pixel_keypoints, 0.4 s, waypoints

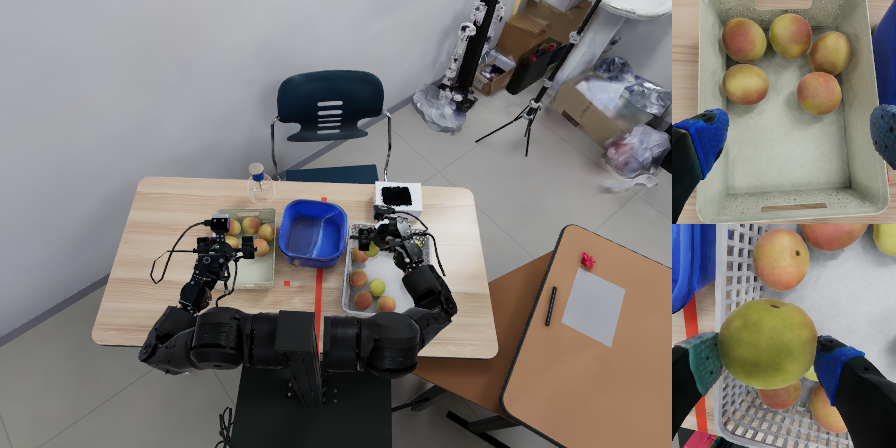R 103 66 1203, -22 28 93, 98 8 21, 47. L -289 44 1162, 2 -28 96, 100 -2 -3, 79. Camera 1231, 2 -49 -87

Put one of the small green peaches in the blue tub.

R496511525479516528498513526 L386547500417524500380525500
